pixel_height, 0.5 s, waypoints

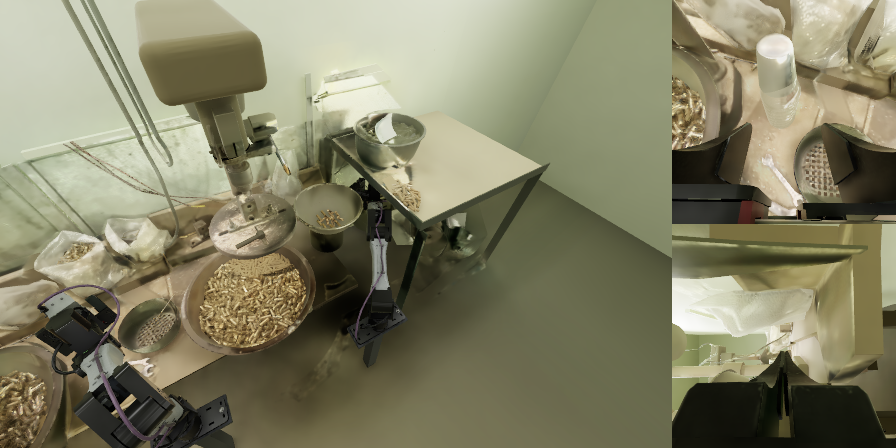R 9 896 1075, -92 3 39, 3 100 0, 0. L -737 799 369, -78 29 55, 57 0 82, 87. Camera 999, 0 72 70, 100 0 0

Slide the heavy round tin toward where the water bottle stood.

R334208067498469483500 L084323200500500500500
